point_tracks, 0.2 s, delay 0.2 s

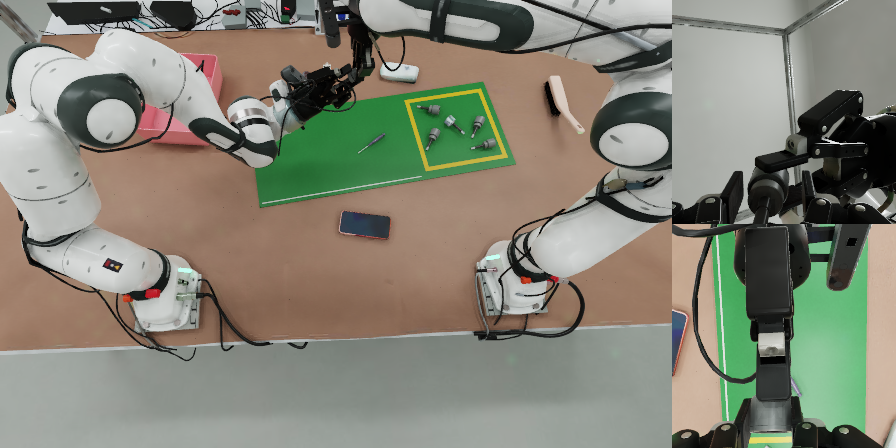R 55 -371 797, -5 32 95, -18 -94 30, 31. L 40 -369 806, 83 -33 -46, -52 -16 -84, 46. Camera 1018, 1 -31 -95
0: (365.1, 28.4, 0.683)
1: (360.7, 80.2, 0.789)
2: (356.5, 63.7, 0.805)
10: (313.6, 99.3, 0.861)
11: (345.6, 67.3, 0.779)
12: (358.5, 81.7, 0.834)

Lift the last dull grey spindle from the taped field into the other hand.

0: (363.0, 27.6, 0.683)
1: (357.5, 74.5, 0.794)
2: (355.7, 68.0, 0.800)
10: (313.7, 99.4, 0.861)
11: (345.6, 67.4, 0.779)
12: (358.5, 81.7, 0.834)
